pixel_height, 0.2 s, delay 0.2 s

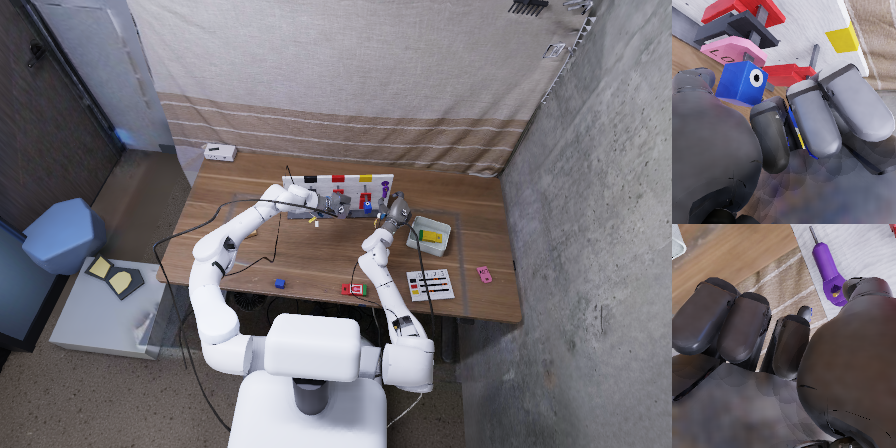R 230 1193 887, -24 46 85, -95 4 -29, 38, tips -24 -140 237, -20 -182 236, -4 -138 138, 19 -142 130, 32 -145 124. L 31 1209 840, -2 71 71, 100 0 3, 44, tips -51 142 230, -50 194 231, -18 138 131, 4 142 127, 23 145 123. Camera 1394, 1 84 54, 100 -2 0

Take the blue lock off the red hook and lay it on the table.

R388199199499500500503t500499500i500501500 L339209185500500500456t505509497i505488498l500500500
